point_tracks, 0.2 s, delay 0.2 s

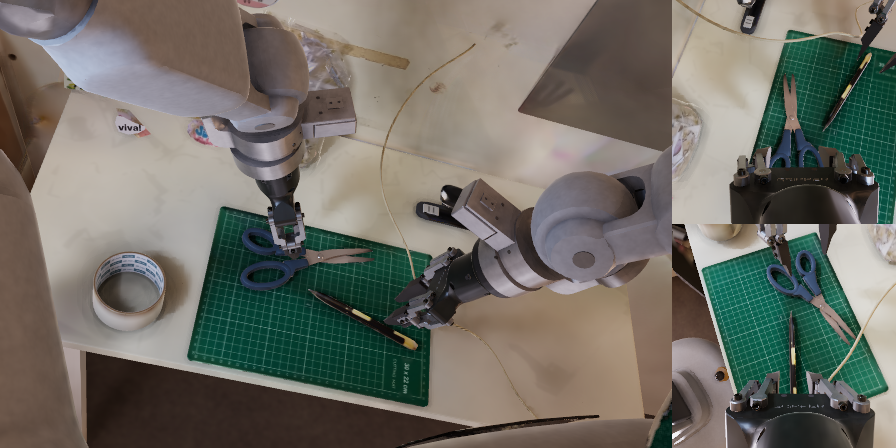R 72 103 910, -52 34 78, 42 -70 58, 32. L -54 11 928, 7 49 87, 15 86 -49, 59. Camera 846, 27 -52 -81
0: (460.5, 281.3, 0.816)
1: (387.6, 325.5, 0.895)
2: (403.8, 292.5, 0.925)
10: (279.1, 180.9, 0.823)
11: (296.4, 261.1, 0.908)
12: (288.3, 206.0, 0.947)

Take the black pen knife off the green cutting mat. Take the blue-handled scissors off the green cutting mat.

0: (430.8, 290.3, 0.855)
1: (363.7, 332.9, 0.934)
2: (379.3, 300.6, 0.964)
10: (285.4, 203.6, 0.866)
11: (300.8, 278.0, 0.951)
12: (293.3, 224.9, 0.990)
